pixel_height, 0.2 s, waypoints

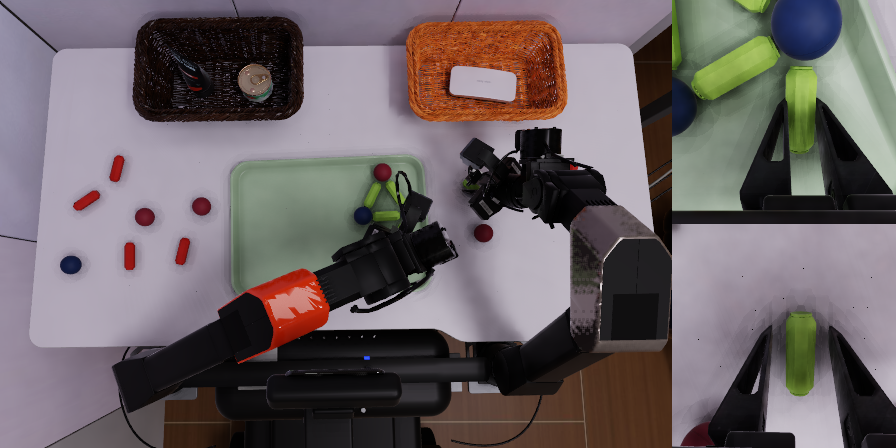R 269 858 206, -34 89 30, 65 0 76, 35. L 123 850 105, 20 90 40, 90 0 -44, 17. Camera 874, 0 99 15, 100 0 0

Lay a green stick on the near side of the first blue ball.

R472185015500500500501 L399237021500501501483
